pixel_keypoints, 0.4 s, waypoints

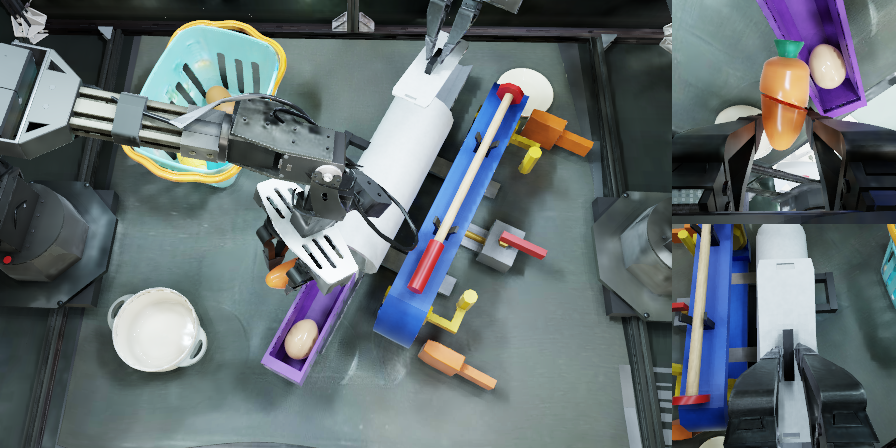R 136 -229 771, -34 85 39, -88 -44 19, 9. L -67 67 724, -26 59 77, 58 73 -37, 30. Camera 855, -1 -36 -93

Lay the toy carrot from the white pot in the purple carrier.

R639125500607252501593244499 L491483510479584512467570494
